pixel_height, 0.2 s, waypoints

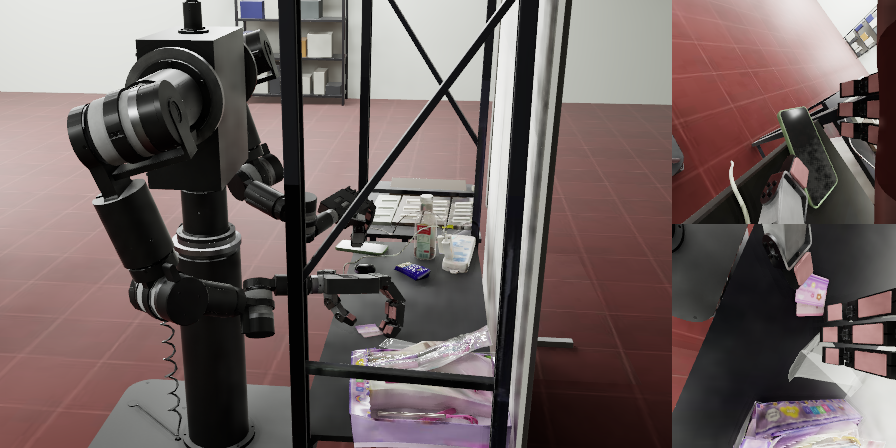R 72 901 1722, 35 61 71, 82 17 -55, 64, tips -26 91 161, -14 155 180, -24 180 158, -21 199 131. L 58 871 2266, 78 60 15, 20 -1 -98, 93, tips -28 -95 160, 10 -193 196, 2 -216 170, 2 -234 140. Camera 925, 0 34 94, 100 0 0

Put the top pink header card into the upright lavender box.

R358325024500500500499t500500500m501501501r500501500 L354237054500500500499t500500499i500500500m500500500
